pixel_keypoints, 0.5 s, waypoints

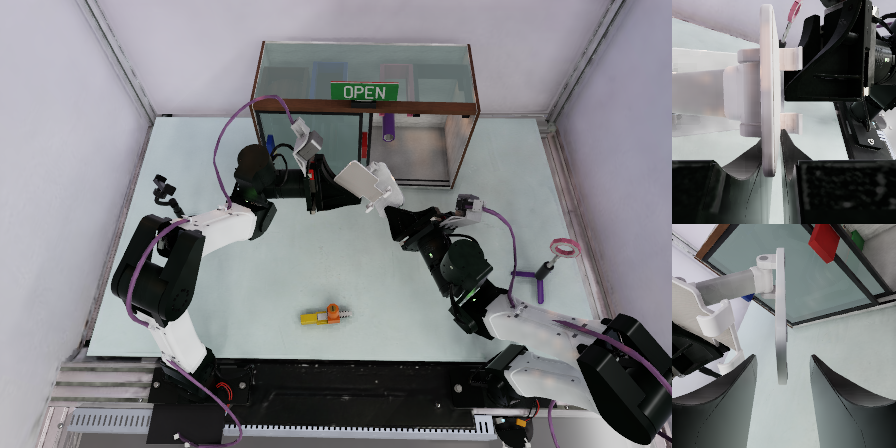R 120 -25 871, -35 -83 44, 66 11 74, 36. L 36 -52 863, 100 -1 -8, -5 62 -78, 5. Camera 955, -2 -51 -86

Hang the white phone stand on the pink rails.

R587559500557480515563482485 L458462500518465503518456497
